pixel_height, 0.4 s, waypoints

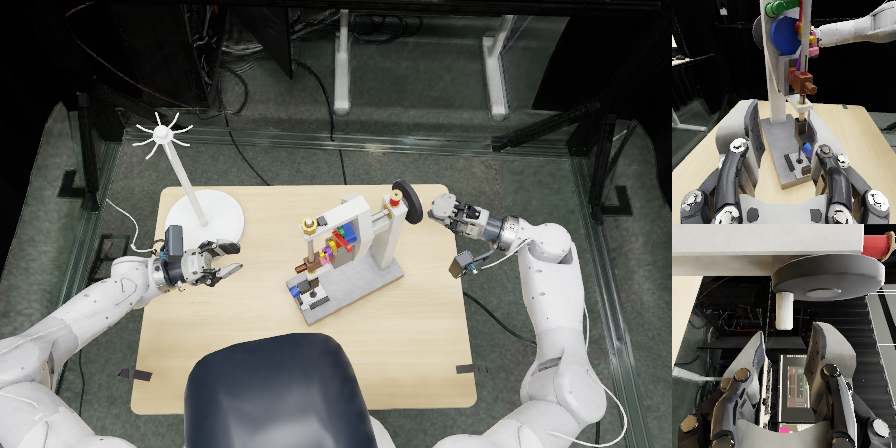R 234 987 529, -93 0 36, 0 -100 0, 36. L -183 1006 422, 96 -23 17, 17 0 -99, 38. Camera 1255, 2 90 44, 100 -2 0

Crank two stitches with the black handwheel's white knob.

R447213269500501500501 L237256250500500500501
